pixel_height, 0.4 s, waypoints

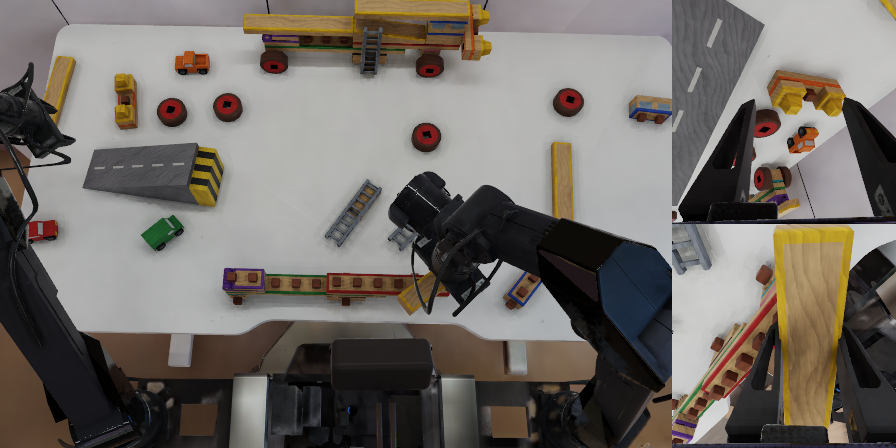R 158 838 200, 1 100 0, 61 -1 -79, 31. L -440 840 451, 12 92 38, -55 -25 80, 55. Camera 954, 0 95 32, 100 0 0

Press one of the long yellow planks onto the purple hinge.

R406288122500539502469 L040109109503452481501
